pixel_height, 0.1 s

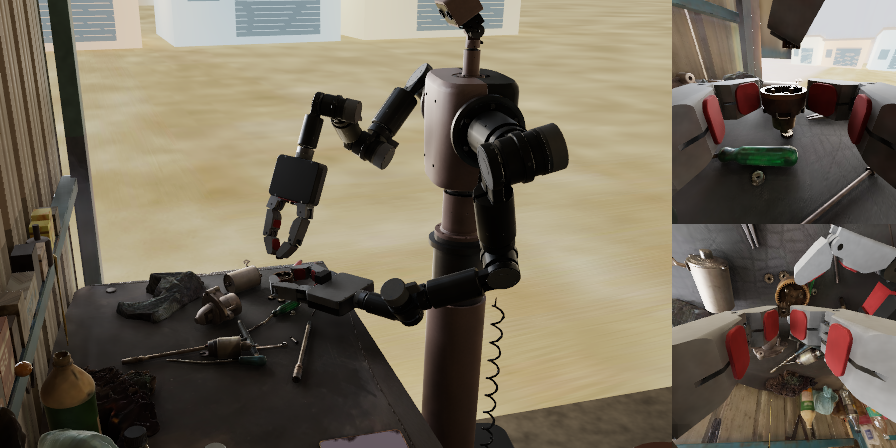R -154 716 1722, -26 91 -31, 78 0 -63, 17. L -146 776 1720, -77 6 64, 64 0 77, 26. Base. Camera 856, 0 34 94, 100 0 0

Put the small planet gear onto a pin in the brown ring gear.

R278256136500500500499 L280275082501499500476 B500500500
